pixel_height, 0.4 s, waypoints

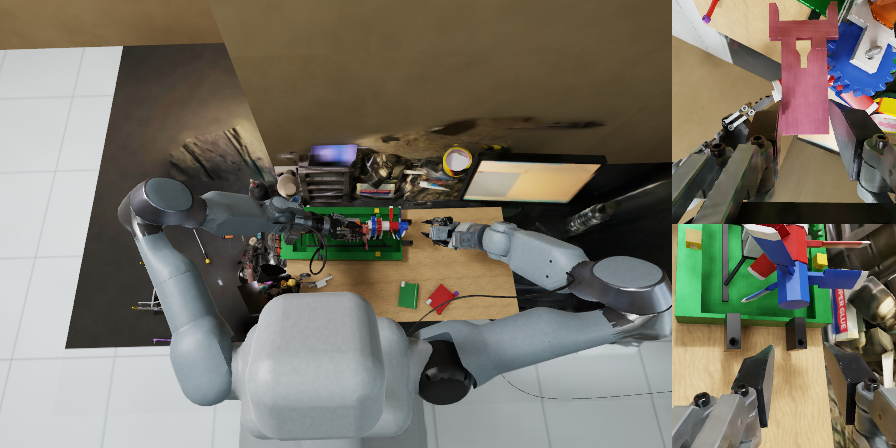R 278 1149 338, -49 79 36, 1 -41 91, 34. L 70 1117 319, 88 48 -1, -22 43 88, 30. Camera 1460, -1 96 29, 100 1 0

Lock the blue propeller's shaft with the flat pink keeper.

R424228311500500500499 L361221350544526505490
